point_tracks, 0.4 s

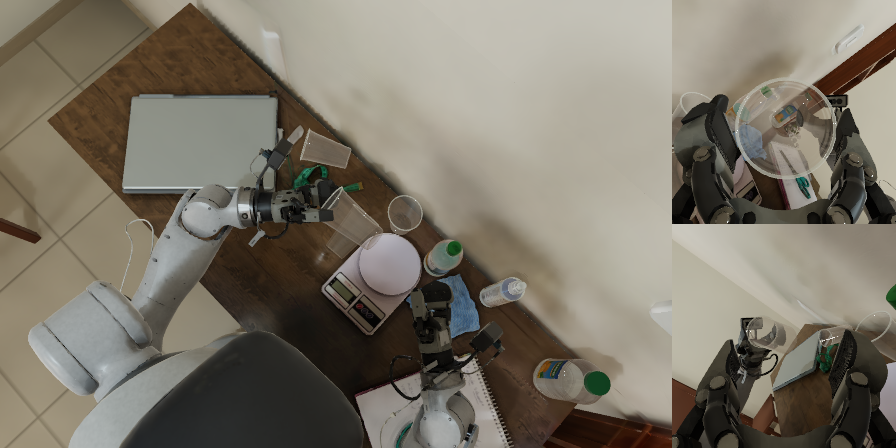R 164 115 983, -16 -99 2, 53 -7 84, 85. L -3 -38 1011, 99 -4 -15, -12 43 -89, 85. Camera 1251, 0 -24 -97
0: (437.1, 352.7, 0.981)
1: (414.6, 292.2, 0.939)
2: (437.2, 282.5, 1.027)
10: (271.8, 206.9, 1.030)
11: (330.5, 215.5, 0.965)
12: (337.4, 193.1, 1.058)

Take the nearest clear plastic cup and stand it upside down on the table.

0: (433.5, 329.2, 0.989)
1: (411.2, 274.1, 0.930)
2: (429.0, 258.6, 1.021)
10: (283.5, 216.5, 1.029)
11: (337.3, 216.7, 0.952)
12: (349.1, 201.8, 1.033)
